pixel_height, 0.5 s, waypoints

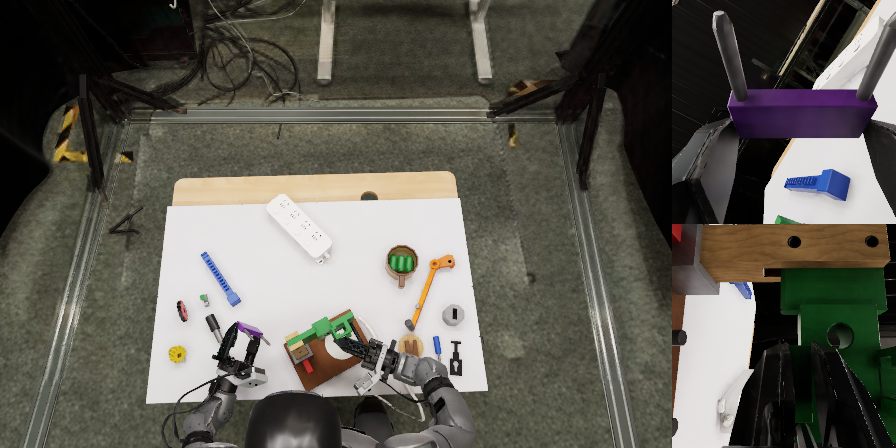R -1 1061 160, -93 0 36, 0 -100 0, 12. L -208 1070 185, 31 -10 95, 51 86 -7, 68. Camera 1196, -1 92 38, 100 1 0

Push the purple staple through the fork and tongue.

R339342135500500500488 L268309157517535550459
